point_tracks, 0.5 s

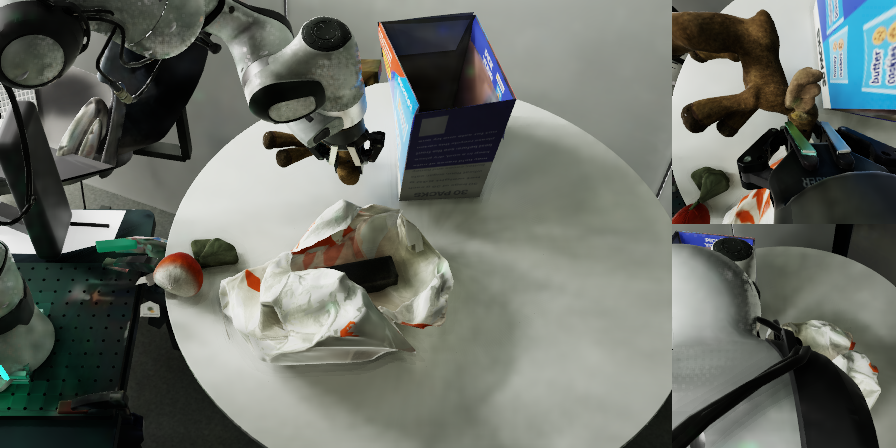R 23 -102 1517, 12 50 86, 99 5 -16, 37. Camera 1179, 1 -65 -76
0: (341.5, 125.0, 1.414)
1: (333.0, 165.2, 1.522)
2: (365.2, 166.5, 1.512)

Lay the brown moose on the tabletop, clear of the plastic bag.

0: (329.4, 127.3, 1.469)
1: (335.1, 167.6, 1.572)
2: (345.7, 168.8, 1.567)
